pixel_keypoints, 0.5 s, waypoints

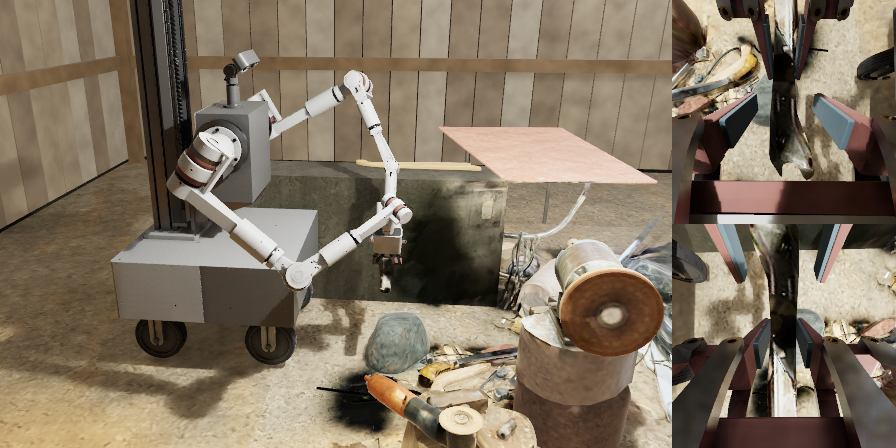R 166 155 1930, 4 70 71, 99 5 -10, 28. L 170 118 1971, -5 99 -9, -99 -5 10, 62. Camera 1114, 0 -94 -34

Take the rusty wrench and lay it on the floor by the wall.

R551534500547570499554570501 L552511494540564494562566495
